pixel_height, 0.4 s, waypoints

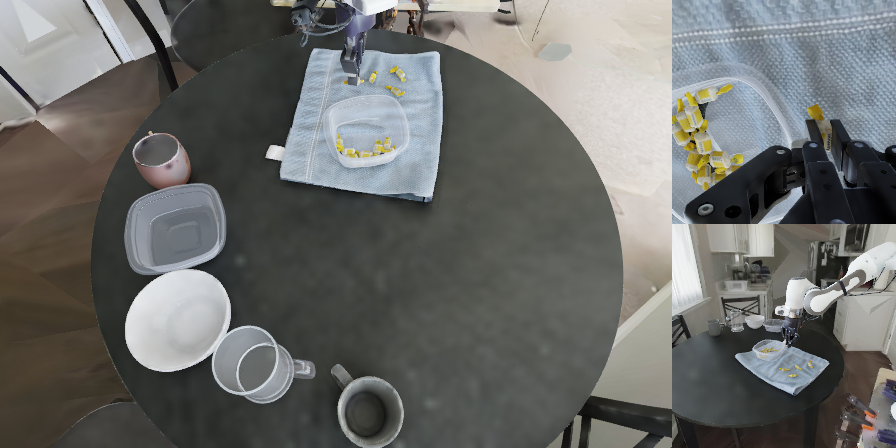R 38 579 646, 1 99 -14, 26 13 96, 13. Camera 676, 0 89 45, 100 0 0

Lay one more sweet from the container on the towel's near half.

R343080033515527500487
